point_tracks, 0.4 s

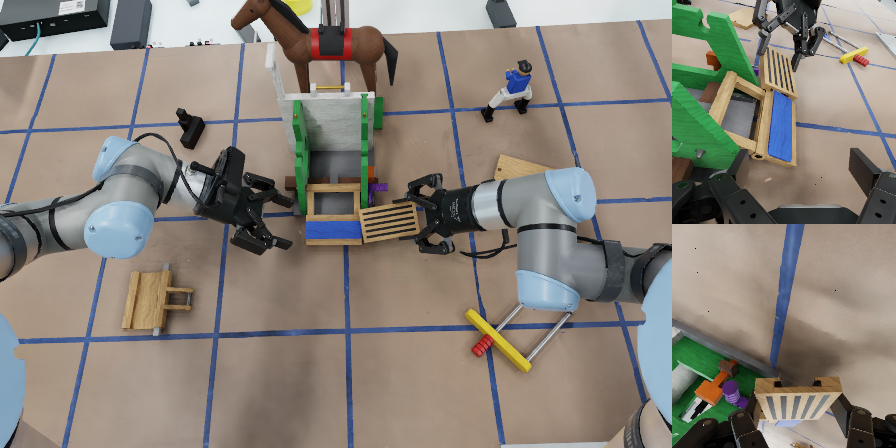R 123 -9 815, -66 10 75, 18 98 2, 64. L -80 2 784, 84 31 45, 1 81 -59, 87. Camera 791, -5 -40 -91
0: (456.5, 211.4, 0.725)
1: (397.5, 197.5, 0.814)
2: (405.3, 241.4, 0.816)
10: (229.4, 202.7, 0.731)
11: (290.5, 249.8, 0.753)
12: (293.4, 201.9, 0.816)

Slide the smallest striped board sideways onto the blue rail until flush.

0: (456.2, 210.9, 0.726)
1: (399.1, 207.3, 0.815)
2: (403.2, 230.6, 0.816)
10: (229.5, 202.8, 0.731)
11: (290.6, 249.9, 0.753)
12: (293.5, 201.9, 0.816)
